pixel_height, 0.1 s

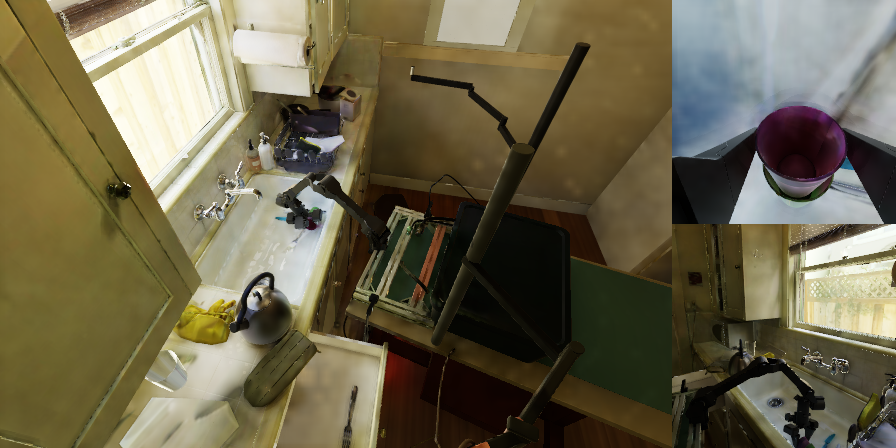R -132 1205 1117, 35 92 17, -93 32 17, 69. Camera 1250, 0 73 68, 100 0 0

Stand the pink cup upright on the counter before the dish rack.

R309225048500500501483
